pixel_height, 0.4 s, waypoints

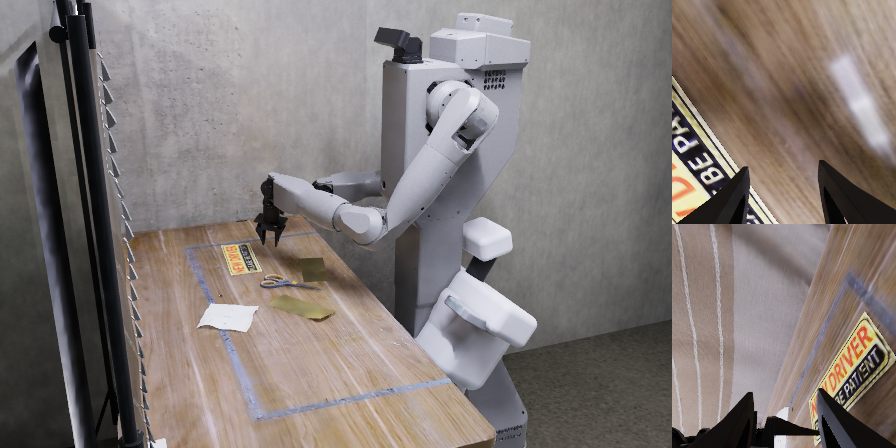R -235 733 2236, -86 6 -50, -7 97 24, 39. L -226 823 2068, -8 99 11, 98 10 -19, 41. Camera 874, 0 34 94, 100 0 0

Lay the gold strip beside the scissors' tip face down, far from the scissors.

R271203141500500500501 L282243055494551501501
